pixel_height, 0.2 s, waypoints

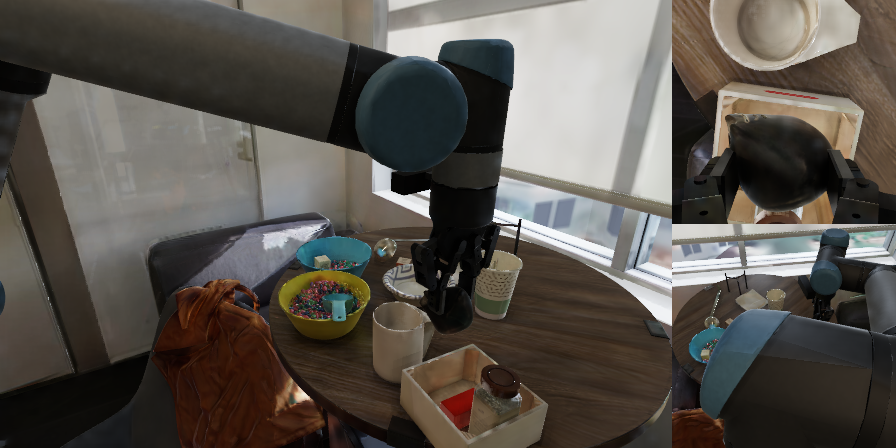R 145 281 447, -1 100 0, 84 1 54, 45. Camera 461, -1 37 93, 100 3 0

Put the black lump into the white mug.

R407273181499500499460
